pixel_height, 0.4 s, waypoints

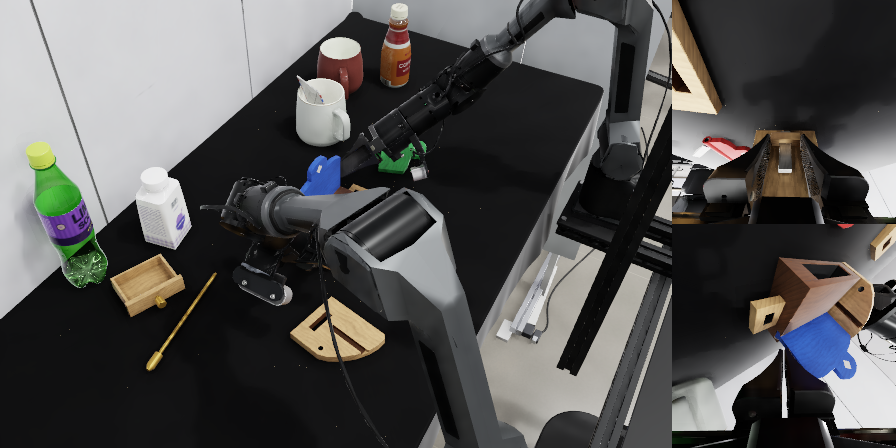R 13 723 824, -81 52 -28, -10 -59 -80, 0. L -47 757 670, 25 86 44, -86 -1 51, 36. Camera 787, 0 72 70, 100 0 0

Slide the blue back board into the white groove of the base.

R341174058499501498500 L304253029501500500464
